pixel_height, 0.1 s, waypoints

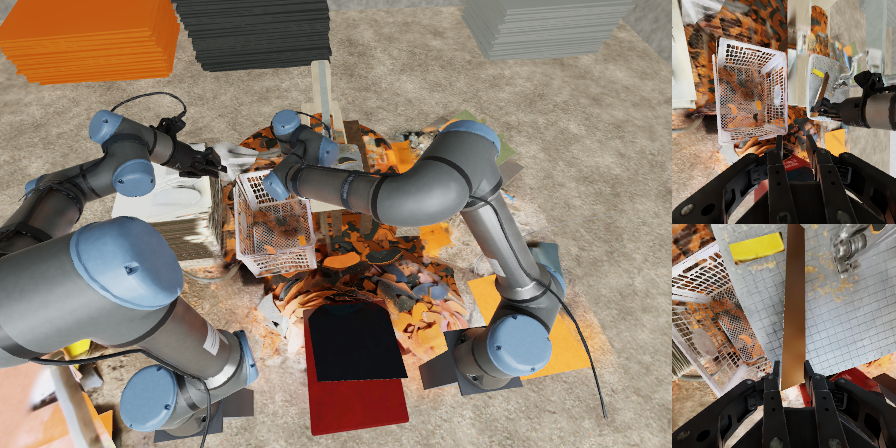R -122 918 680, 5 100 1, 96 -5 -28, 30. L -347 739 610, 48 83 29, 84 -53 12, 31. Camera 934, 0 86 50, 100 0 0

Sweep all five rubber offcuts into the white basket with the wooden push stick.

R291189016500499499470 L219171196500500500501
